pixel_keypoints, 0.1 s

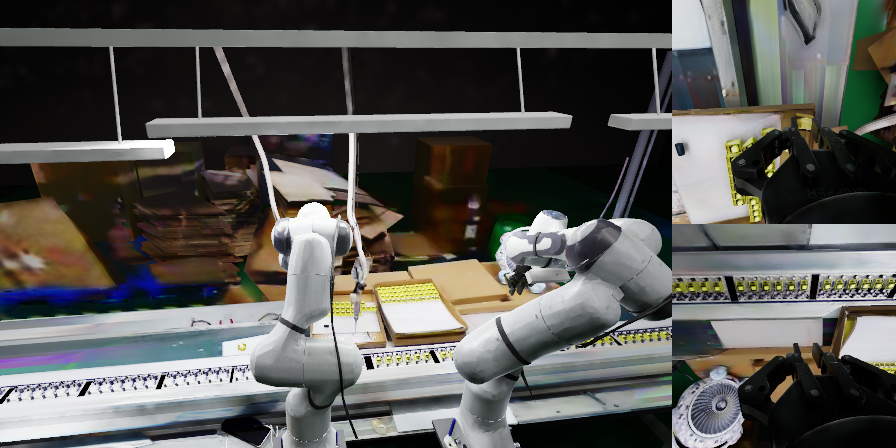R 640 240 1348, -4 78 62, -99 5 -12, 24. L -95 292 1642, -2 83 56, -8 -56 82, 25. Camera 1124, 0 -92 -40

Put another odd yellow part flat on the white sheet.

R690564500683599500674601500 L463576442464608437464613448
